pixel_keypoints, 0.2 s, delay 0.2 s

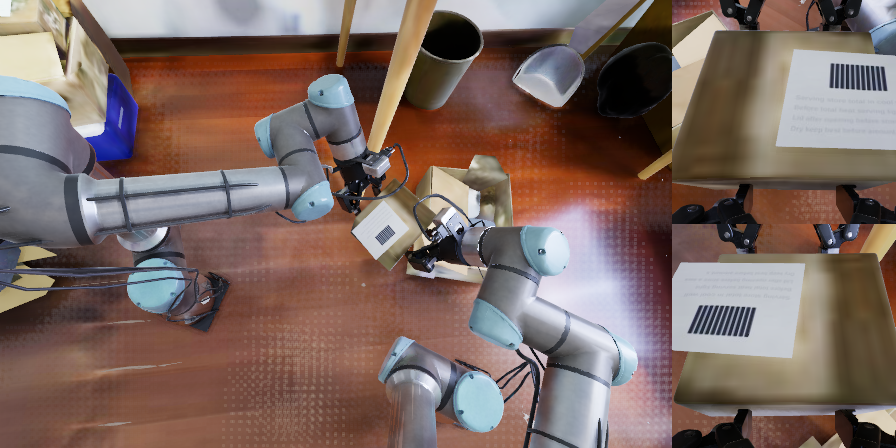R 194 48 756, -40 3 92, 68 -66 32, 70. L 82 -47 789, 30 64 71, -67 67 -31, 71. Camera 976, 6 -38 -92

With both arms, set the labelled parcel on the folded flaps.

R631535515581554510603513514 L533425508535495509555462506
